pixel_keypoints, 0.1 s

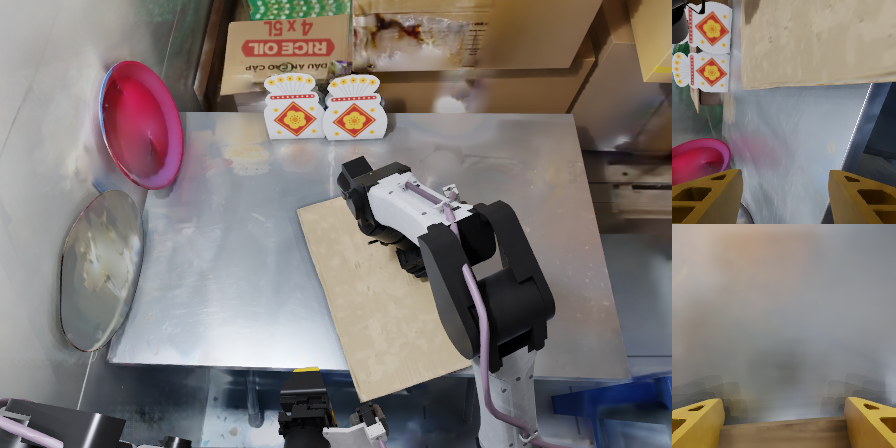R 167 33 883, 60 23 77, 26 85 -46, 61. L -27 223 711, 9 -56 82, 20 82 54, 43. Camera 825, -4 -46 -89

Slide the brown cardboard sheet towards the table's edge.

R544521494569520498583578500 L475880527498784513492747499
